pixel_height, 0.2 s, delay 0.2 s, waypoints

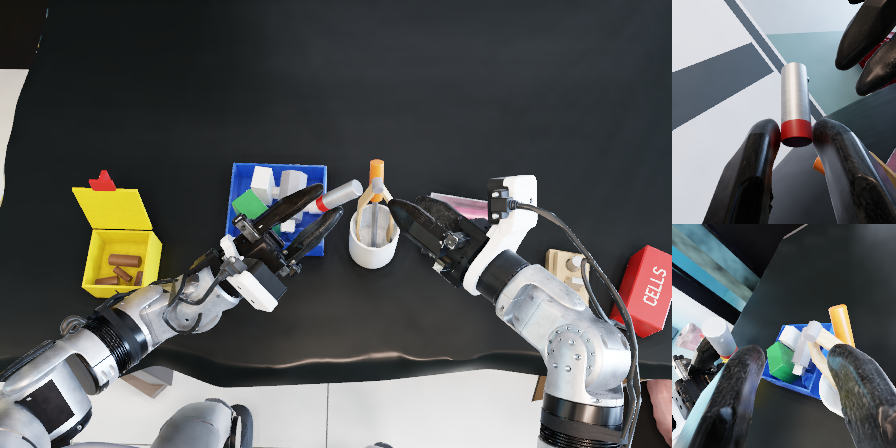R 79 565 251, -65 26 72, 66 66 35, 34. L -14 567 254, 79 -34 51, 60 61 -52, 17. Camera 740, 0 92 38, 100 0 0

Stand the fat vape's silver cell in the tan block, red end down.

R398207188507489502499 L322205173500500500485
